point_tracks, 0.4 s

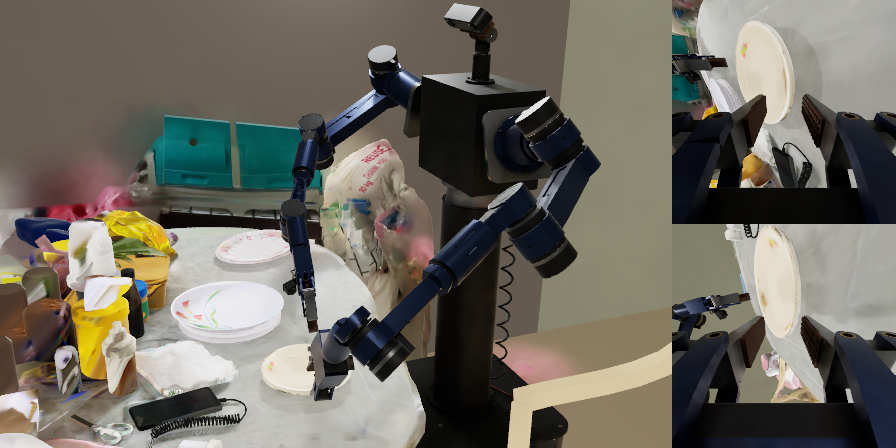R -51 212 1703, 16 75 -64, 2 65 76, 38. L -40 293 1470, -20 43 88, 14 90 -41, 38. Camera 851, 0 -94 -34
0: (305.1, 277.3, 1.780)
1: (312.0, 313.5, 1.681)
2: (313.1, 328.2, 1.725)
10: (326.8, 361.8, 1.364)
11: (316.9, 394.7, 1.458)
12: (312.8, 364.5, 1.481)

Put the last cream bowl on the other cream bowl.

0: (306.6, 269.3, 1.795)
1: (315.9, 298.6, 1.681)
2: (315.7, 323.8, 1.752)
10: (332.2, 359.3, 1.344)
11: (323.5, 402.9, 1.430)
12: (315.1, 352.7, 1.469)
